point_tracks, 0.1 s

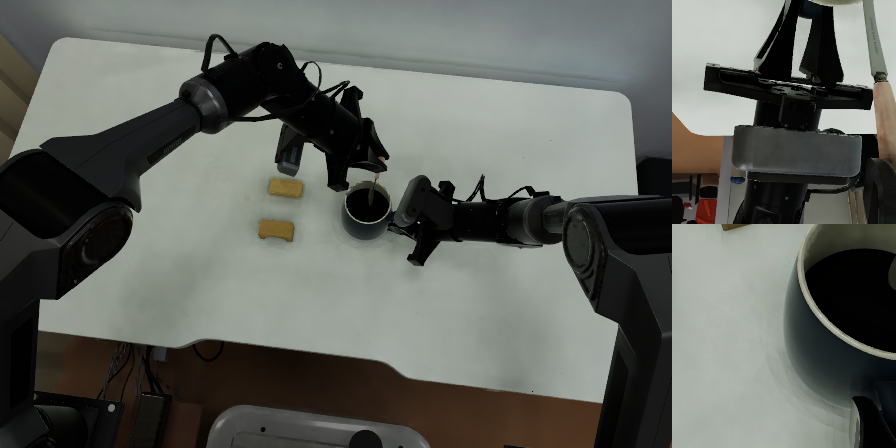R 105 -5 835, -63 -2 78, 42 -85 31, 18. L 58 -88 698, 65 35 68, 15 -93 33, 11. Camera 848, 0 -33 -94
0: (457.4, 222.6, 0.741)
1: (394.5, 230.9, 0.829)
2: (403.0, 211.8, 0.840)
10: (319.8, 119.3, 0.616)
11: (378.5, 151.4, 0.703)
12: (375.8, 171.3, 0.693)

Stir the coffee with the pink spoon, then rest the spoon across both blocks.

0: (457.5, 222.7, 0.741)
1: (396.5, 226.4, 0.831)
2: (401.0, 216.2, 0.838)
10: (317.1, 107.4, 0.587)
11: (377.4, 147.1, 0.672)
12: (375.4, 160.2, 0.666)
